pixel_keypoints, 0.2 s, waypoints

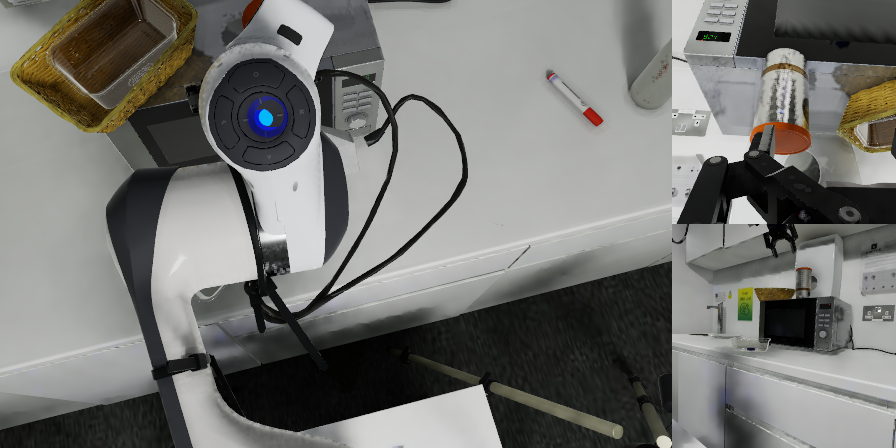R -97 -171 717, -15 -30 94, -96 27 -7, 87. Camera 1050, 0 -32 -95

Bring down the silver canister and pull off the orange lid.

R431216520476206518384231519
